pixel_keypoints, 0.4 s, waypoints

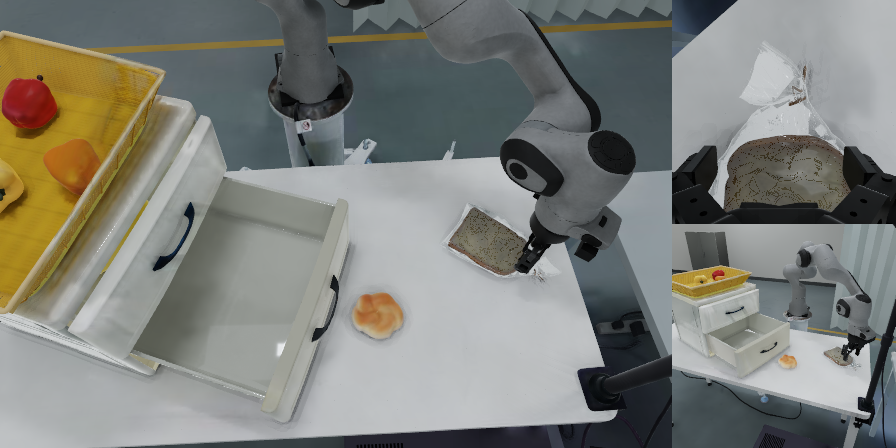R 396 56 889, 4 48 88, -59 72 -37, 85. Camera 862, -3 -50 -87

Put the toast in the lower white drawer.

R715520530701535524682587526
